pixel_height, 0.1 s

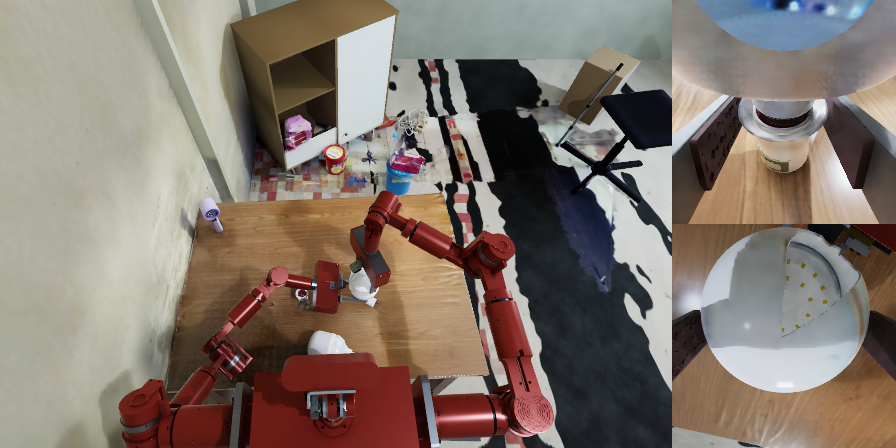R 78 1090 513, -2 100 0, -40 0 92, 91. L 77 1224 515, 94 34 -3, -4 1 -100, 44. Camera 1263, -1 84 54, 100 1 0

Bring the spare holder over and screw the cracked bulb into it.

R366277171499530499478 L363294037499500501476
